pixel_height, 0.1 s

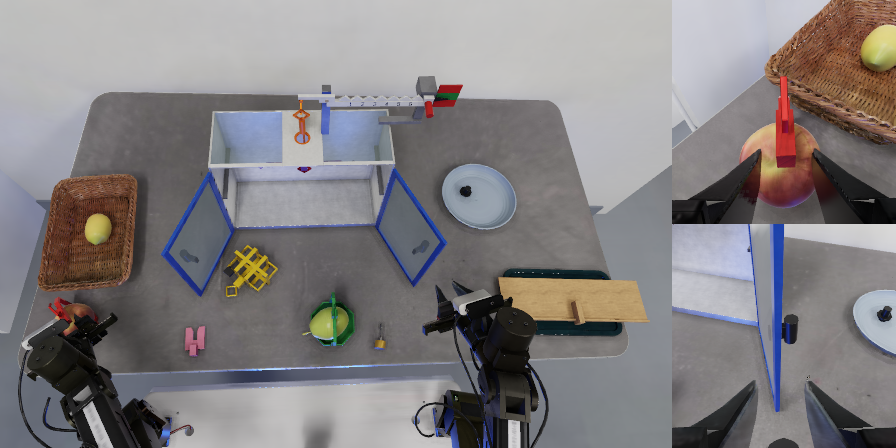R 257 801 235, -25 51 82, 96 0 29, 30. L -501 901 181, -56 53 64, 76 1 65, 31. Camera 1002, 4 91 42, 100 -5 0

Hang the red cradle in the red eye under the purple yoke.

R447290201500500500501 L066321102502498500498
